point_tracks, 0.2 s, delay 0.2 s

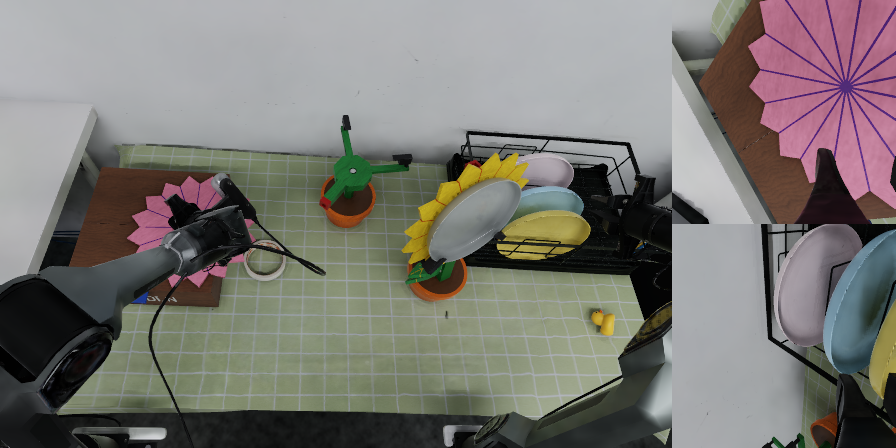R 474 -34 780, -24 -34 91, -7 94 33, 17. L -264 13 782, -52 3 85, 55 77 32, 35. Camera 893, 8 -47 -88
0: (660.9, 228.5, 0.670)
1: (602.3, 195.1, 0.773)
2: (596.6, 214.9, 0.786)
10: (207.9, 230.1, 0.680)
11: (199.8, 242.6, 0.791)
12: (179.5, 219.2, 0.773)

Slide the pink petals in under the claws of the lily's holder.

0: (660.8, 228.5, 0.670)
1: (602.3, 194.9, 0.773)
2: (596.6, 215.1, 0.786)
10: (254.2, 276.4, 0.696)
11: (246.6, 265.5, 0.815)
12: (235.5, 232.5, 0.787)
